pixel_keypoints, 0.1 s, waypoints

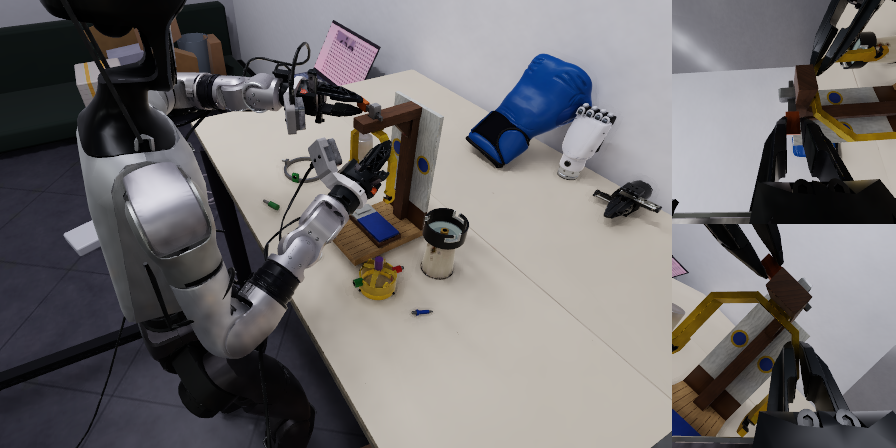R 79 -125 693, 57 -74 34, 36 -15 -92, 7. L 34 -201 716, 95 22 -23, -1 73 68, 15. Camera 585, -1 -76 -65

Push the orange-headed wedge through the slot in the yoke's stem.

R506465498541390508553378488 L456306501520343506521301492
